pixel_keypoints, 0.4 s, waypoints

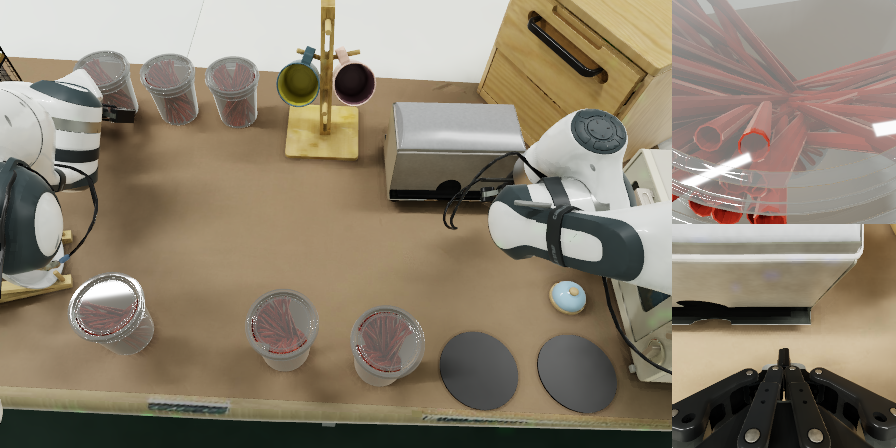R 316 -32 960, -4 25 97, 100 1 4, 0. L -497 -257 1134, 17 -21 96, 96 24 -12, 88. Camera 857, 4 -53 -85

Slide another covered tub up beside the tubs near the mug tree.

R689446500660475500667475500 L199281325269304346219287347
